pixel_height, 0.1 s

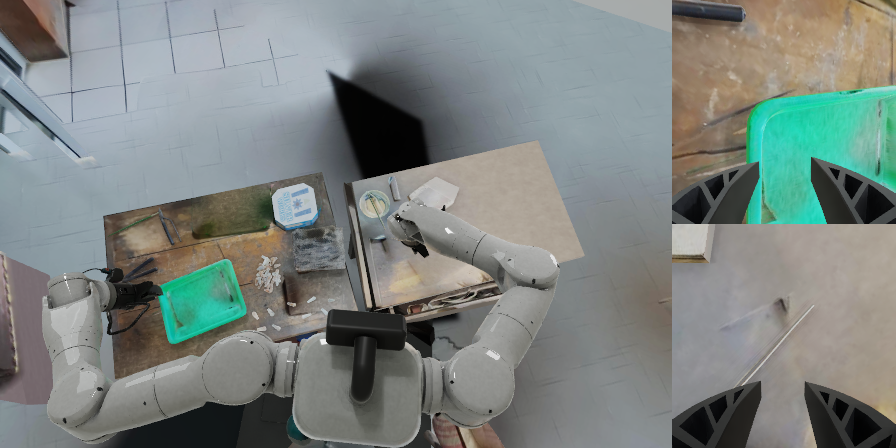R 249 1275 436, 21 97 9, 52 -3 -86, 28. L -494 1240 266, 39 90 22, 83 -44 35, 42. Camera 1327, 1 93 36, 100 -1 0

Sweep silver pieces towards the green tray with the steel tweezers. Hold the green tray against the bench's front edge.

R411243045501518497499 L157300079497501502498
